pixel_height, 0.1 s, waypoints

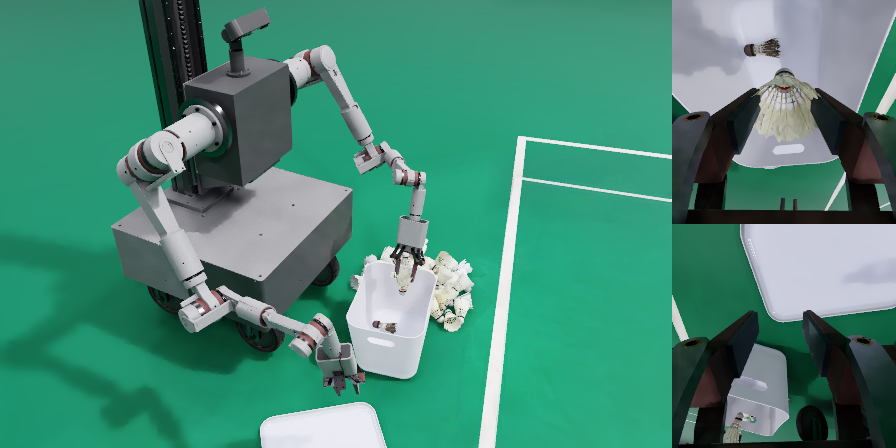R 30 1211 1016, 19 96 22, -98 18 4, 40. L 217 1194 1453, -12 95 -29, 90 -1 -43, 45. Base. Camera 1435, 0 56 83, 100 0 0

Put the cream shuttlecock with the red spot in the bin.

R348390224499499500499 L399321090499500502497 B500500500
